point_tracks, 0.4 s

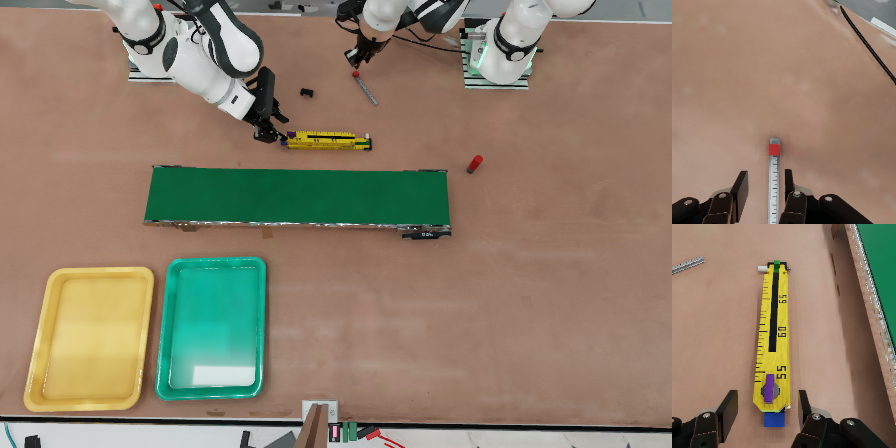R -143 -259 1098, 58 26 77, -3 95 -31, 54. L 72 -463 1146, -15 9 98, 84 -51 17, 34. Camera 1036, 1 -32 -95
0: (251.1, 108.1, 1.006)
1: (284.7, 117.6, 1.109)
2: (282.9, 141.4, 1.087)
10: (371.2, 38.7, 1.028)
11: (369.2, 57.5, 1.150)
12: (353.4, 65.8, 1.141)

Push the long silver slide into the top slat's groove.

0: (248.9, 107.9, 1.010)
1: (281.9, 118.2, 1.115)
2: (279.9, 141.7, 1.091)
10: (370.0, 44.7, 1.059)
11: (368.3, 62.7, 1.182)
12: (352.7, 70.8, 1.172)
